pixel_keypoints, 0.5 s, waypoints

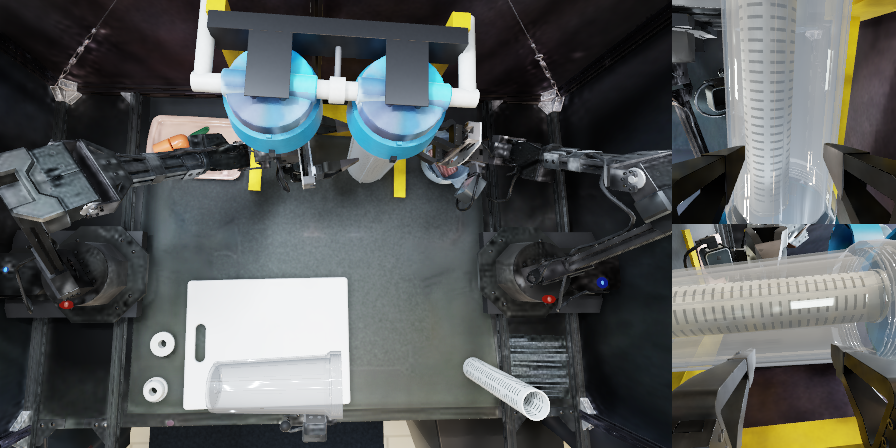R 148 -167 717, -99 -10 -8, 10 -15 -98, 61. L 30 -157 722, 99 -13 8, -14 -98 14, 61. Camera 856, 5 -14 -99

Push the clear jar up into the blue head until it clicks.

R633386470567392474580366462 L461400456522362448527423447
